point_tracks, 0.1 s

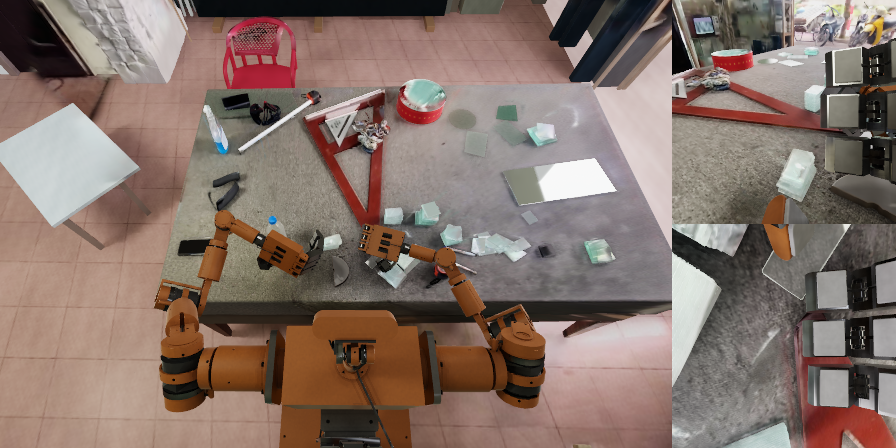R 168 133 1483, 28 36 89, 31 85 -43, 26, tips -134 -57 127, -124 -86 123, -102 -114 123, -80 -139 110. L -136 82 1344, 16 -49 85, 93 -22 -30, 44, tips -133 60 129, -139 111 126, -114 137 127, -89 161 115. Camera 1374, -1 -49 -87
0: (370.5, 247.0, 1.376)
1: (374.1, 250.7, 1.492)
2: (378.0, 260.3, 1.473)
3: (-0.134, -0.057, 0.127)
4: (-0.124, -0.086, 0.123)
5: (-0.102, -0.114, 0.123)
6: (-0.080, -0.139, 0.110)
10: (292.1, 264.2, 1.241)
11: (308.1, 243.8, 1.334)
12: (293.0, 247.3, 1.353)
13: (-0.133, 0.060, 0.129)
14: (-0.139, 0.111, 0.126)
15: (-0.114, 0.137, 0.127)
16: (-0.089, 0.161, 0.115)

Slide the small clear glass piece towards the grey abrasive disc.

0: (370.6, 247.0, 1.376)
1: (374.1, 250.8, 1.492)
2: (377.9, 260.3, 1.473)
3: (-0.134, -0.057, 0.128)
4: (-0.125, -0.087, 0.124)
5: (-0.103, -0.115, 0.123)
10: (292.1, 264.2, 1.241)
11: (307.9, 243.8, 1.334)
12: (293.1, 247.2, 1.353)
13: (-0.132, 0.059, 0.130)
